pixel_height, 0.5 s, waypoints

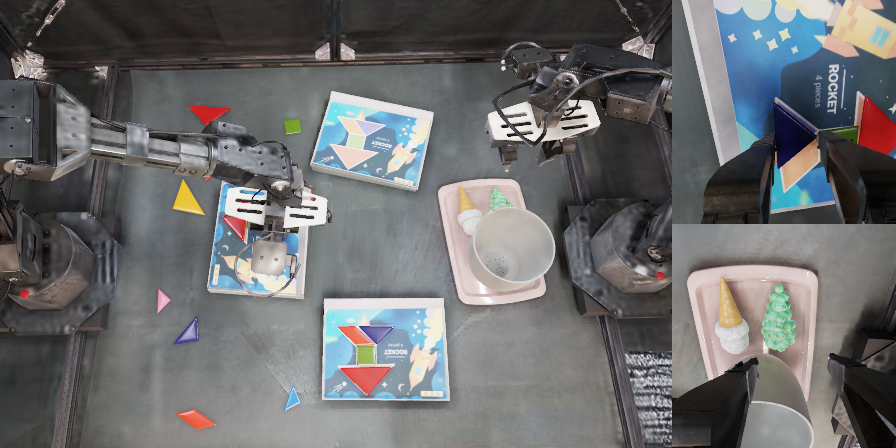R 294 774 414, 2 100 -2, 99 -2 12, 45. L -97 877 342, -13 99 0, -99 -13 5, 28. Camera 918, 0 93 37, 100 0 0

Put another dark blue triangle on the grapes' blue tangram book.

R524160143500500500501 L274228040500500501512
